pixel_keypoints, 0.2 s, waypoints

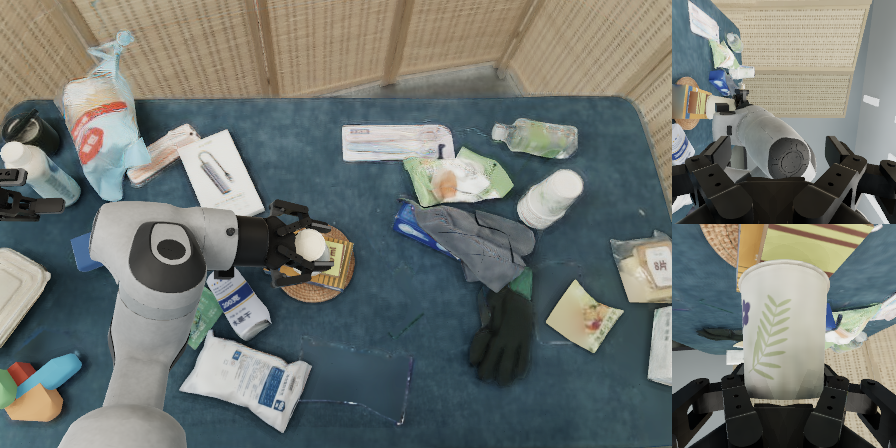R -22 37 752, 86 8 50, -6 -96 27, 51. L -397 -43 622, 100 -4 4, 3 -35 -94, 85. Camera 858, 2 -35 -94

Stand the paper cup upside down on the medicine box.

R416523512487560510485501507 L128457500182426496229476503
